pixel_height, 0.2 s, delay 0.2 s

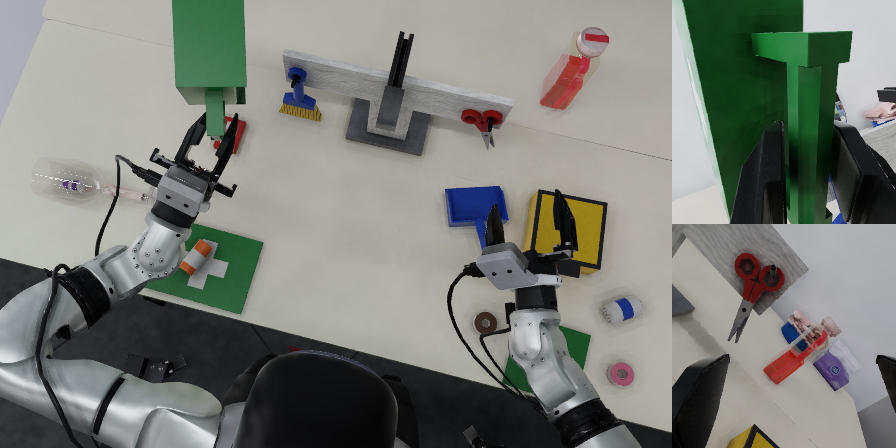R 238 781 229, -2 0 100, 71 -71 2, 80. L -127 675 301, 48 -31 82, 87 27 -40, 19. Camera 940, 0 97 26, 100 0 0

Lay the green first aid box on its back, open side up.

R526207160500500500502 L235150266493513462481
